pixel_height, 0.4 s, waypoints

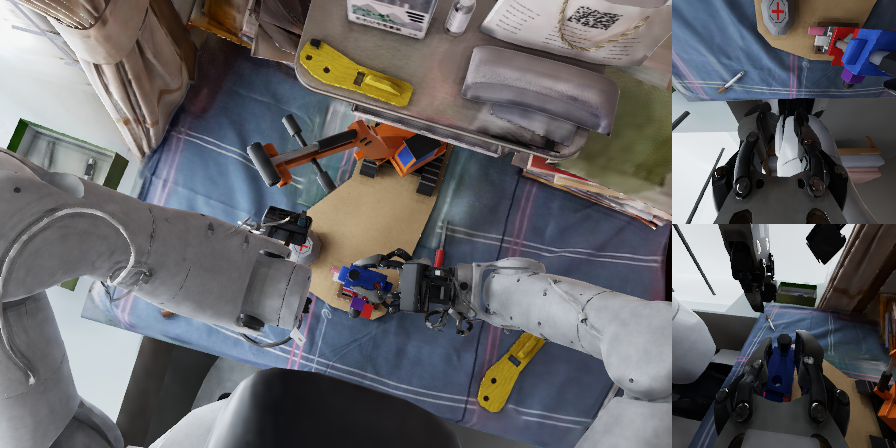R 33 966 76, -99 11 12, 12 -2 99, 30. L -84 971 41, 1 100 0, 96 -1 -27, 28. Camera 1192, 0 99 16, 100 0 0

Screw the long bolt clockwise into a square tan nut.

R372278229500500500501 L296304239501500501501
